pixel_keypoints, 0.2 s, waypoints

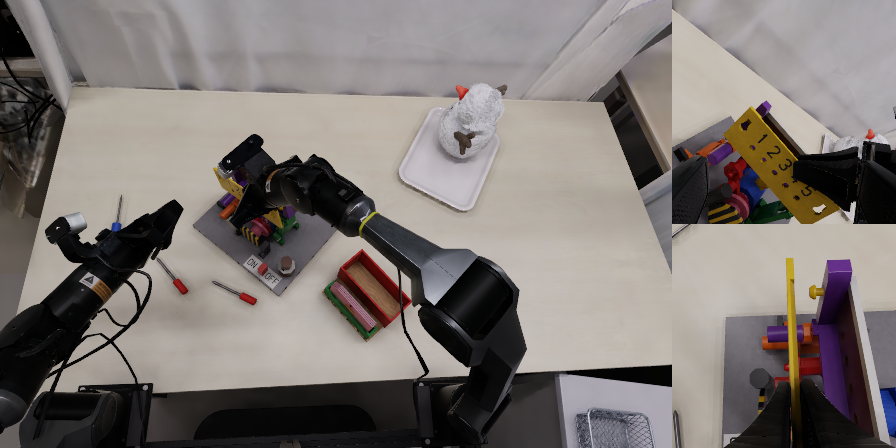R -154 -57 758, -53 0 85, 62 -69 38, 5. L -275 -12 649, 35 -66 66, 75 -22 -62, 79. Camera 859, 11 -41 -91

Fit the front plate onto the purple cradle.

R443445501412457502419447499 L268574500341476498308499502
